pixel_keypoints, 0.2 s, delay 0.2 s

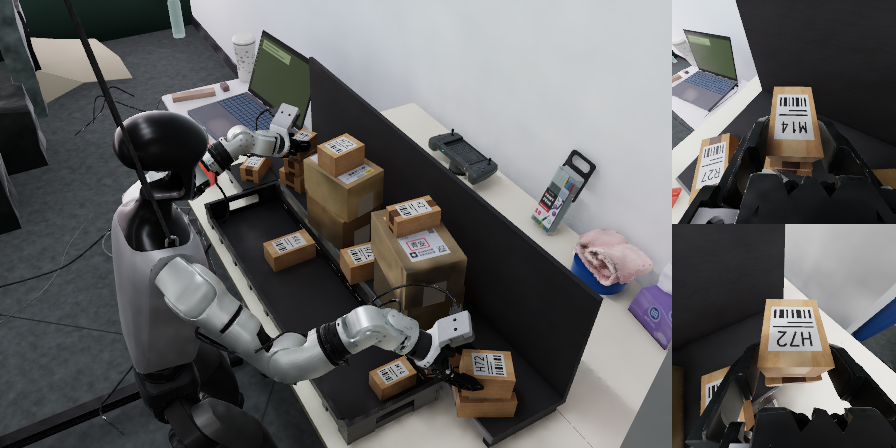R 234 245 1069, 87 42 25, -8 63 -77, 60. L -88 -198 1558, 48 -13 87, 84 35 -41, 44. Camera 994, -1 -77 -64

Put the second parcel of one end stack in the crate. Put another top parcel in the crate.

R580667488640681484644732491 L435371493473374494455365492
